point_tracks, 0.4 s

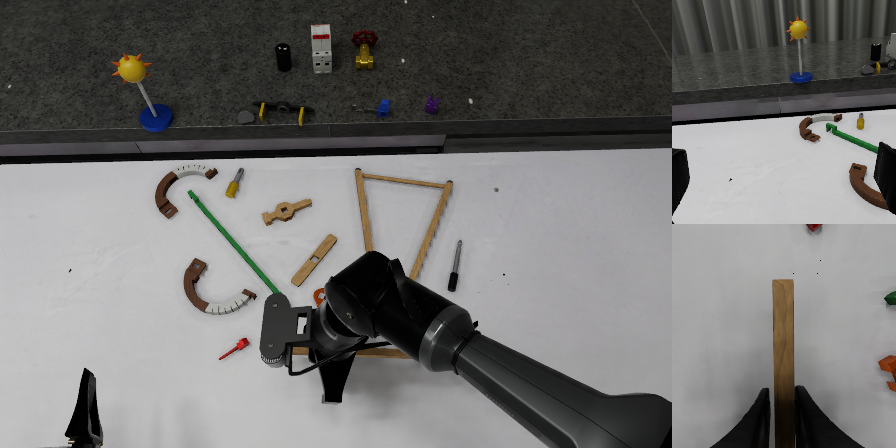R -21 172 622, -25 46 85, 4 -87 48, 10. L -327 178 495, -7 -84 54, 99 0 11, 100. Camera 710, 0 -48 -88
0: (343.9, 326.4, 0.520)
1: (320.0, 361.2, 0.615)
2: (321.2, 339.2, 0.630)
10: (-1.6, 518.3, 0.430)
11: (93.5, 384.8, 0.502)
12: (-24.1, 389.8, 0.489)

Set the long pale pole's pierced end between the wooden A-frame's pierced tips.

0: (368.9, 331.2, 0.505)
1: (342.0, 355.9, 0.607)
2: (347.7, 342.2, 0.617)
